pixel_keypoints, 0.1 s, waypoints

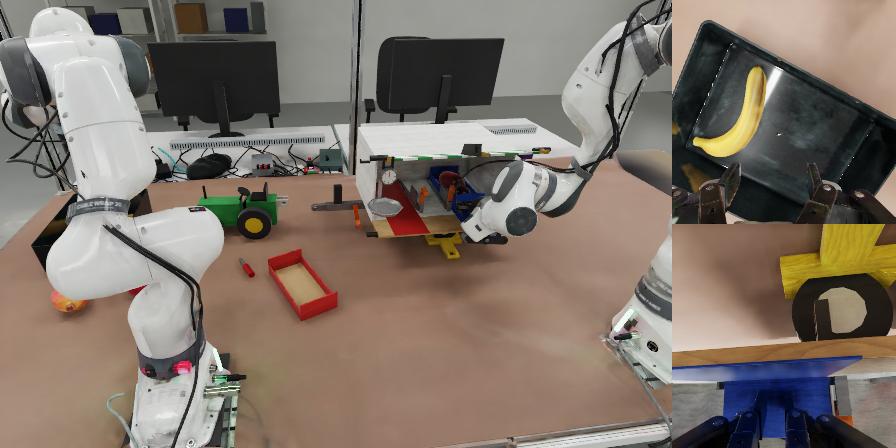R 416 -63 1225, -1 -17 98, -100 -1 -1, 16. L -732 -110 1173, -2 84 54, 62 43 -66, 59. Camera 723, 1 -85 -53

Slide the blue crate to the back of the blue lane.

R644474510637466509624467509 L245389500261454497256437502
